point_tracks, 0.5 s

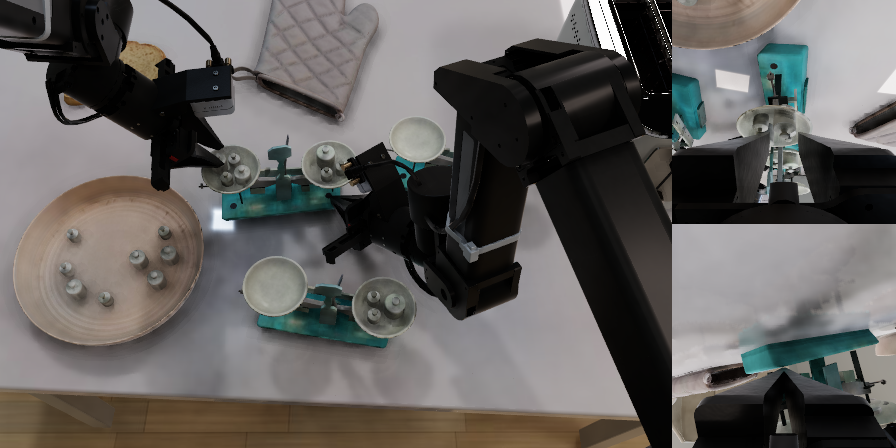R 2 -27 788, -67 -32 67, -73 46 -51, 0. L -144 -83 711, 56 36 75, -9 -87 49, 24. Camera 711, 1 -47 -88
0: (406.3, 233.5, 0.707)
1: (343.0, 199.8, 0.793)
2: (331.8, 206.6, 0.783)
10: (129.5, 100.6, 0.621)
11: (213.1, 138.0, 0.722)
12: (212.9, 168.5, 0.700)

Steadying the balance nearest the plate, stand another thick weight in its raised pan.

0: (408.3, 240.6, 0.711)
1: (346.8, 210.2, 0.801)
2: (335.5, 216.7, 0.791)
10: (99.4, 90.1, 0.597)
11: (190.3, 130.5, 0.697)
12: (189.1, 161.5, 0.676)
